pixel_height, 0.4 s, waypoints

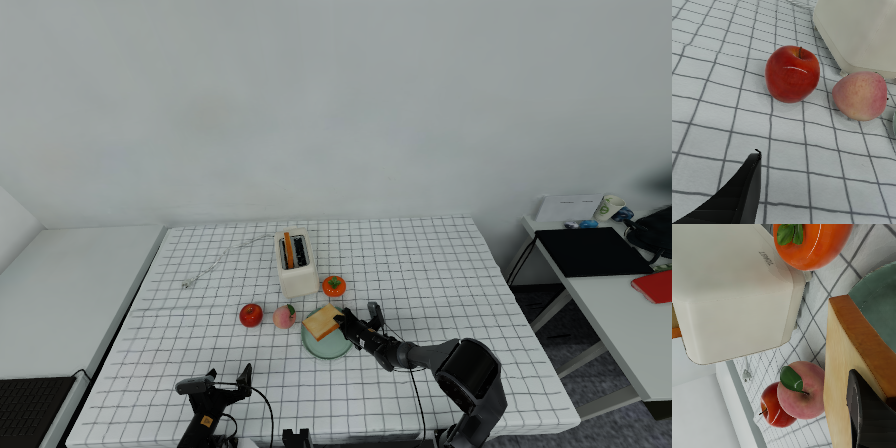R -18 855 415, -60 48 64, 28 88 -39, 9. L -307 816 255, 9 41 91, 97 -26 3, 100. Camera 942, -2 72 70, 100 3 0

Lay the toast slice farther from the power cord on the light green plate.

R339321082500500500499 L230372126
